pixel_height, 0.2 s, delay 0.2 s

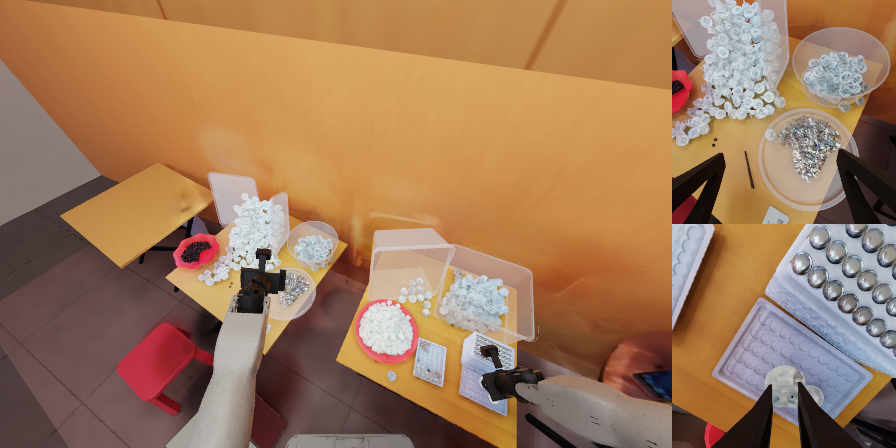R 487 942 144, -3 98 19, 99 0 17, 19. L -228 745 432, -7 63 77, 99 13 -1, 89. Base. Camera 1015, 0 76 66, 100 0 0

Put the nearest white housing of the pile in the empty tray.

R489386057500500500495 L267272269 B500500500
